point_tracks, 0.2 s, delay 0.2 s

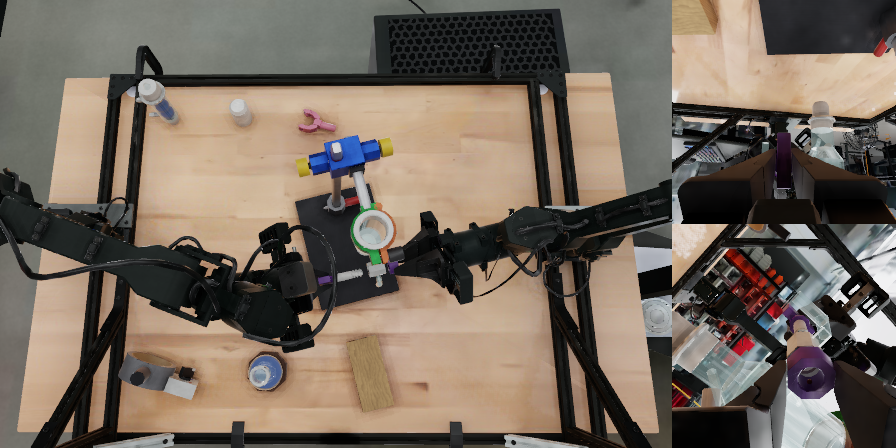R 97 62 726, -97 23 -5, 16 53 -83, 23. L -19 88 719, 74 -4 67, -23 -95 20, 10. Camera 949, -1 -21 -98
0: (472.7, 246.3, 0.731)
1: (394.7, 255.8, 0.744)
2: (402.4, 272.6, 0.707)
10: (257.0, 291.5, 0.639)
11: (321.6, 271.8, 0.722)
12: (326.0, 290.6, 0.716)

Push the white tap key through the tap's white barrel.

0: (470.9, 246.4, 0.730)
1: (394.8, 260.2, 0.733)
2: (398.3, 267.8, 0.717)
10: (260.3, 290.5, 0.639)
11: (325.1, 273.7, 0.721)
12: (328.1, 286.4, 0.717)
